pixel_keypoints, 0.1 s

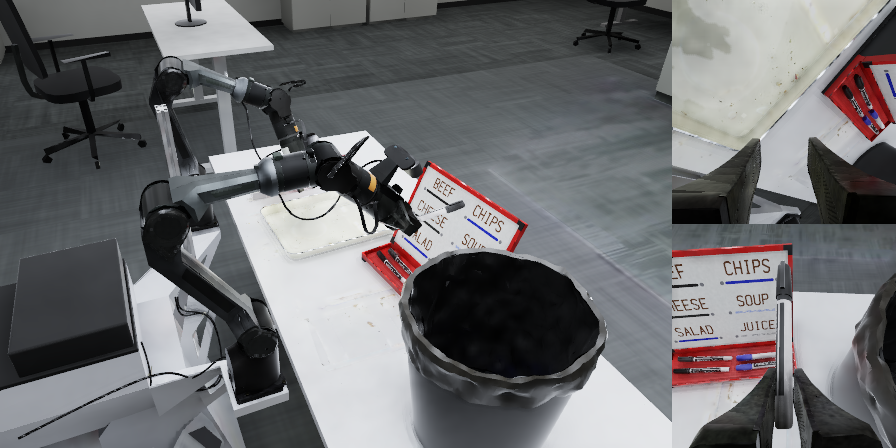R 136 -4 979, 68 40 61, 40 50 -77, 13. L -75 -101 1388, 34 93 17, 86 -23 -45, 35. Camera 840, -1 -83 -55

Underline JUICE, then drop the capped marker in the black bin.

R549466442598510422602521430 L453376500479437498459448501
